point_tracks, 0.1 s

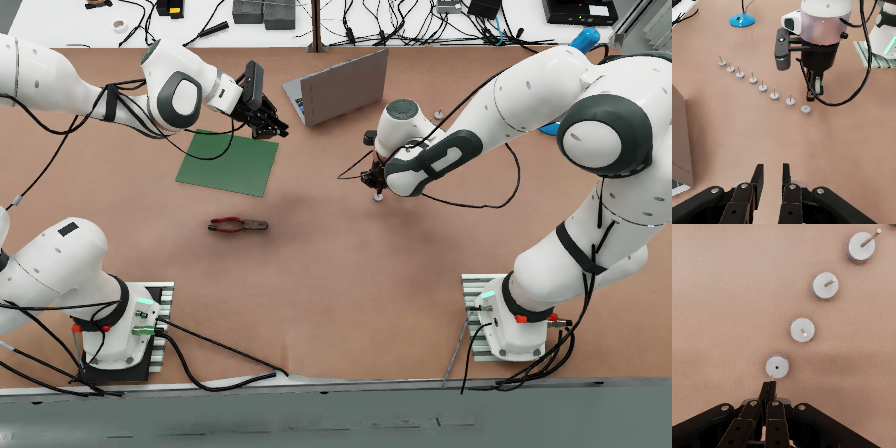R 131 -103 1150, -3 42 91, 100 -1 4, 3. L -141 -250 1013, 69 29 67, 2 91 -41, 22. Camera 1076, 2 -40 -91
0: (385.4, 167.8, 1.041)
1: (375.5, 189.9, 1.149)
2: (383.2, 189.8, 1.150)
10: (244.4, 107.8, 0.933)
11: (282.5, 136.3, 1.005)
12: (283.2, 123.6, 1.022)

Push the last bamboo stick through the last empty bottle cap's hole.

0: (386.0, 167.9, 1.045)
1: (377.3, 189.3, 1.155)
2: (383.9, 189.3, 1.155)
10: (244.4, 107.8, 0.933)
11: (282.5, 136.2, 1.005)
12: (283.2, 123.7, 1.021)
